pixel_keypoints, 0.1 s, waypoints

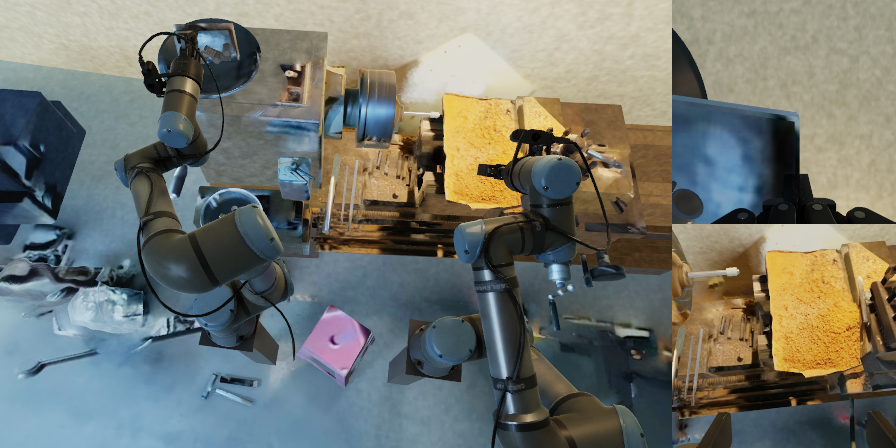R 402 -123 1139, 6 -15 99, 99 13 -4, 88. L -356 -481 1190, -1 -92 40, 0 -40 -92, 4. Camera 2305, 0 -37 -93

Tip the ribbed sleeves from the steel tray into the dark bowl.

L354292509356223492357229488
